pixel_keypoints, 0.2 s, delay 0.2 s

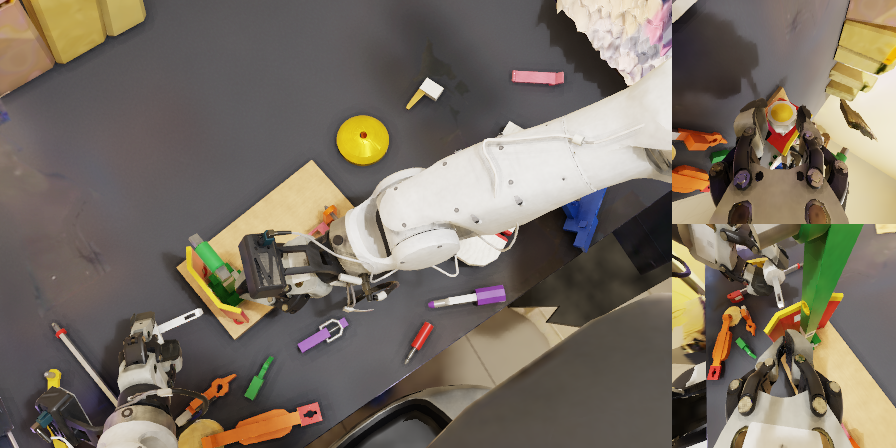R -114 89 924, -85 39 37, -26 -90 35, 0. L -230 135 907, -14 -55 82, -19 -80 -57, 37. Camera 1001, 0 -27 -96

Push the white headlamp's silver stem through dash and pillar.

R490553500 L320763510317653522325669498
